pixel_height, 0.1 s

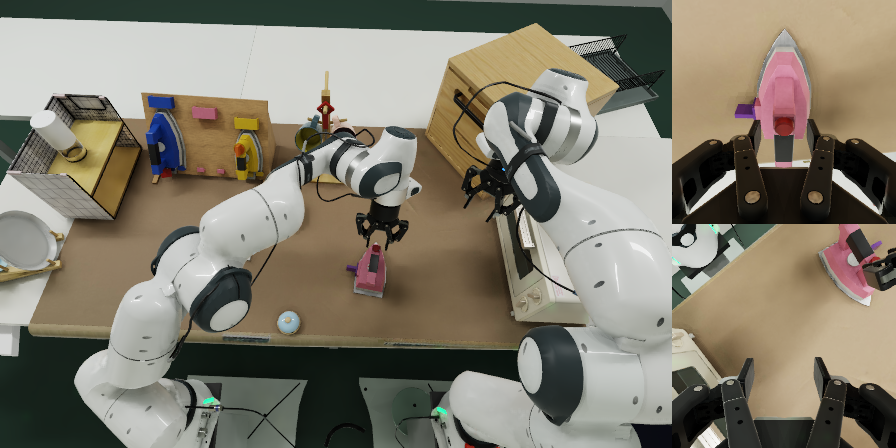R 353 770 456, -19 94 -28, -76 4 65, 58. L 123 926 439, -7 94 -34, 98 0 -19, 49. Camera 1046, 1 88 48, 100 -1 0

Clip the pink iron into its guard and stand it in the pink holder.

R478211275500500500501 L376247111500500500501
